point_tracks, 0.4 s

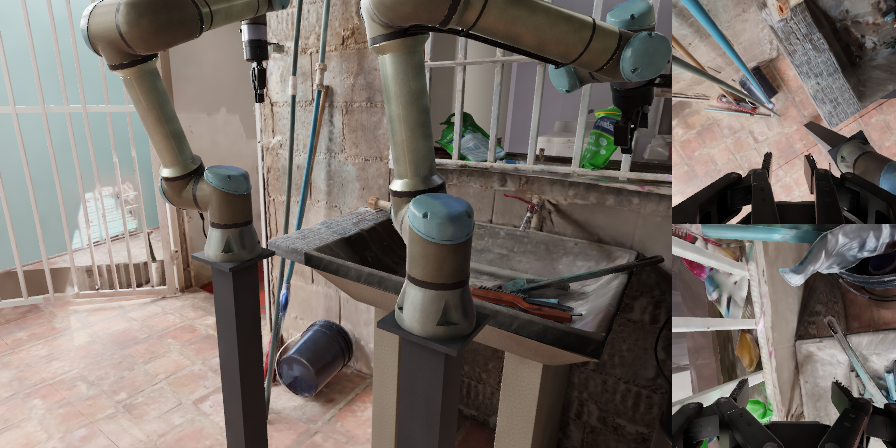R 688 -193 1024, 45 64 62, -60 73 -33, 87. L -244 -401 1422, 4 97 25, 33 22 -92, 36. Camera 415, 0 -96 -28
0: (632.5, 97.7, 0.949)
1: (642.8, 124.9, 1.041)
2: (625.4, 156.1, 1.006)
10: (256.8, 59.1, 1.392)
11: (261.4, 98.6, 1.396)
12: (258.3, 99.2, 1.447)

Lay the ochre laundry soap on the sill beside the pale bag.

done
